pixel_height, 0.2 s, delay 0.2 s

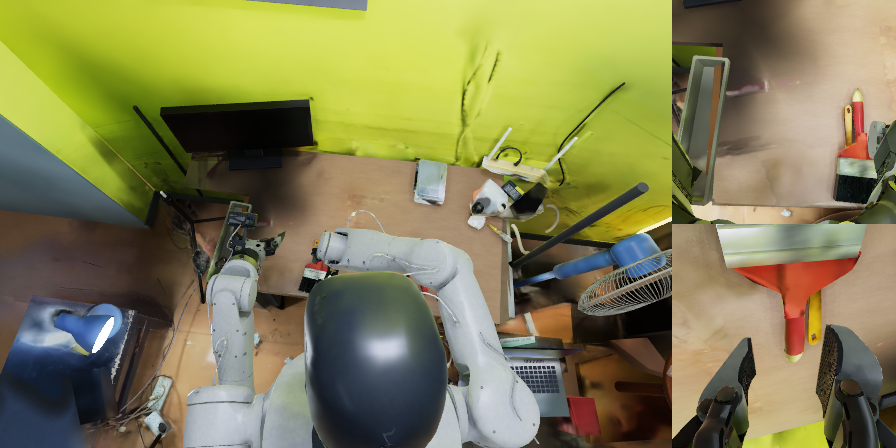R -54 1289 347, -19 97 15, -96 -22 18, 43. L -223 1075 369, 11 57 81, 99 -2 -12, 121. Camera 1359, -1 94 34, 100 1 0

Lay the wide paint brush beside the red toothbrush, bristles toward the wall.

R323258069499500500501 L261230284
